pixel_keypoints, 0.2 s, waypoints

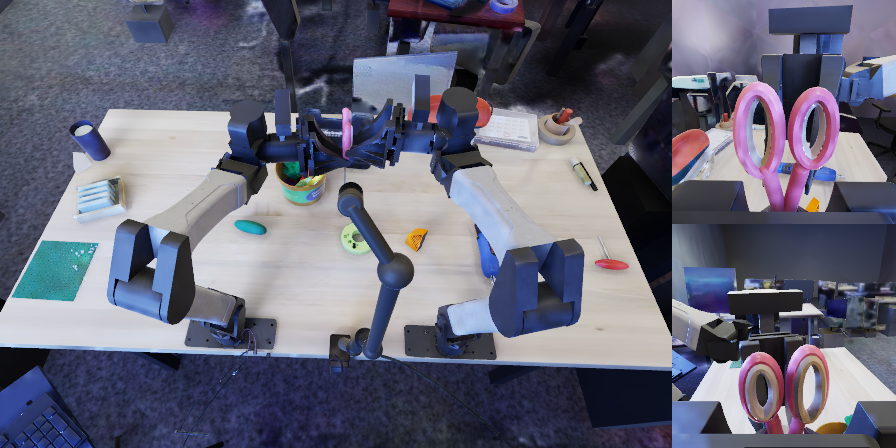R 32 -148 722, -99 -11 7, 13 -83 55, 28. L 16 -132 753, 100 -8 6, 9 84 -54, 18. Camera 842, 0 -53 -85

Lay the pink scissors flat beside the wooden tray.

R577396500516393511516382489 L449408497509408503508397490
